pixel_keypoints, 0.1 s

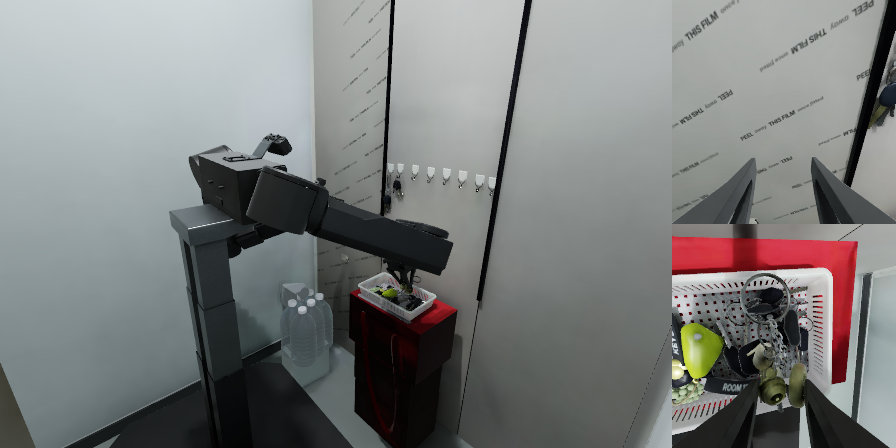R 232 195 1154, 27 92 28, 58 7 -81, 35. L 8 -93 1391, 76 -21 62, 65 26 -71, 42. Base. Camera 878, 0 -94 -34

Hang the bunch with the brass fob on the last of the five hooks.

R561538499567585487571588511 L478473500508468497496462503 B500500500
